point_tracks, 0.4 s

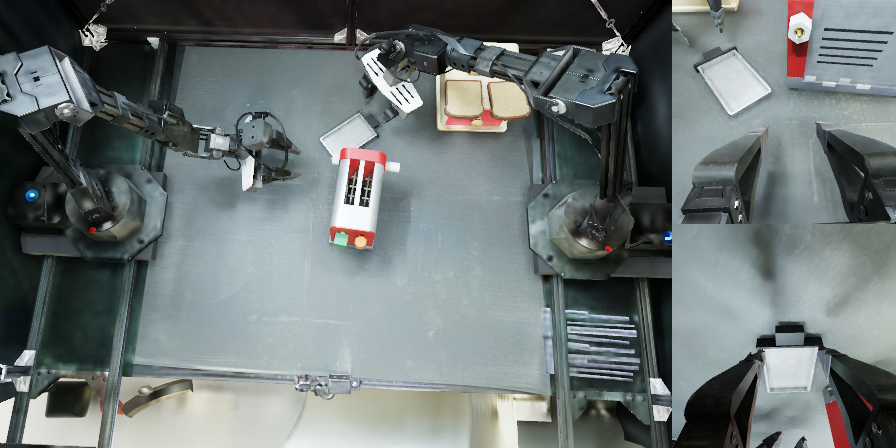R 86 -240 1088, -14 35 93, 57 79 -21, 46. L -81 -125 1051, 88 13 46, 0 96 -27, 41. Camera 1035, -1 -26 -97
0: (390.0, 76.6, 0.977)
1: (367.4, 99.7, 1.095)
2: (385.6, 122.8, 1.082)
10: (240.2, 151.9, 0.995)
11: (296.2, 177.1, 1.043)
12: (296.7, 149.5, 1.059)

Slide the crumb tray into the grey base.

0: (390.8, 77.0, 0.982)
1: (368.4, 100.4, 1.100)
2: (386.3, 123.3, 1.085)
10: (240.4, 151.5, 0.994)
11: (296.5, 177.0, 1.041)
12: (297.2, 148.8, 1.057)
